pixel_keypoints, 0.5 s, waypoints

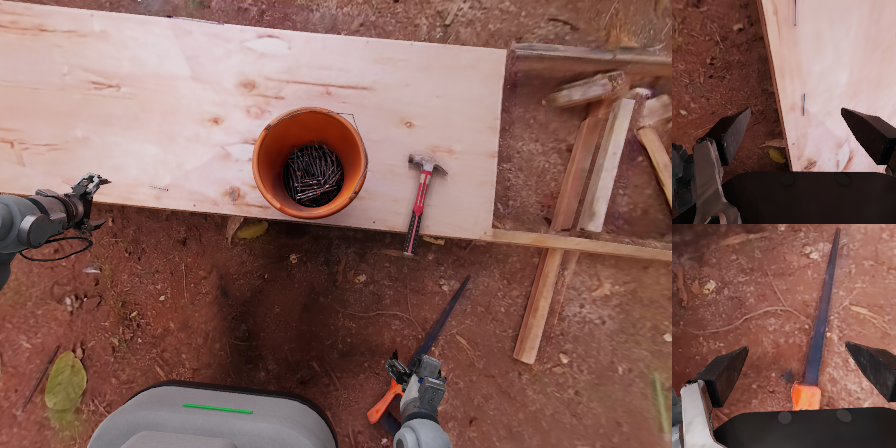R 194 327 1120, 12 -29 95, 95 33 -2, 96. L -521 -51 1031, 6 -17 98, 24 -95 -18, 91. Camera 1166, 0 -7 -100

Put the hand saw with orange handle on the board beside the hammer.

R572794558549734552593759552 L240477500276433501269499500
